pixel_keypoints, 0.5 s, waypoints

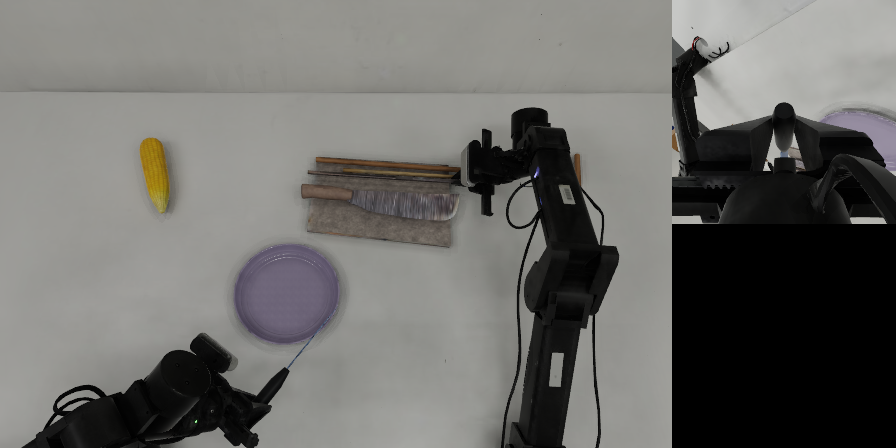R 250 -90 1008, -56 14 82, -7 97 -21, 6. L -111 263 706, 64 20 74, -70 -25 67, 20. Camera 892, -1 -46 -89

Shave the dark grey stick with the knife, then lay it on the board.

R667420512620426512619454509 L353781500420765491428775510
